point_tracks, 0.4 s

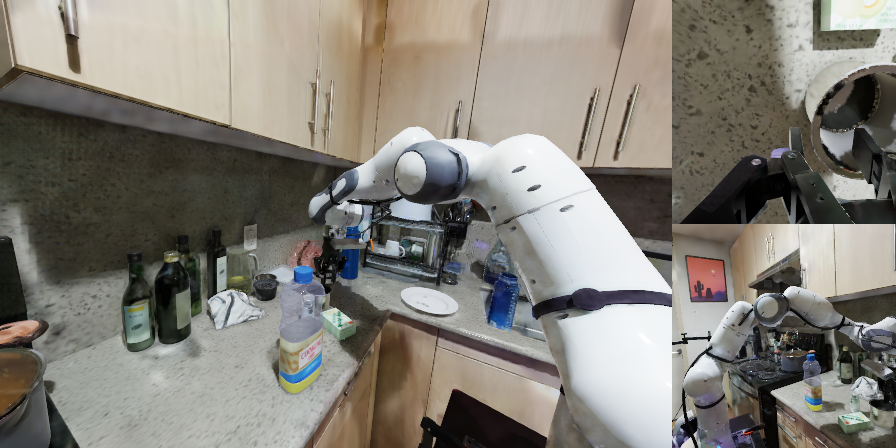R -29 213 874, -12 99 11, -81 -3 -58, 42. Camera 468, 7 -98 -17
0: (332.0, 249.4, 0.862)
1: (335.0, 279.5, 0.892)
2: (321.5, 281.3, 0.856)

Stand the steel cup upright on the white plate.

0: (332.3, 259.9, 0.866)
1: (334.5, 289.4, 0.898)
2: (321.2, 291.5, 0.861)
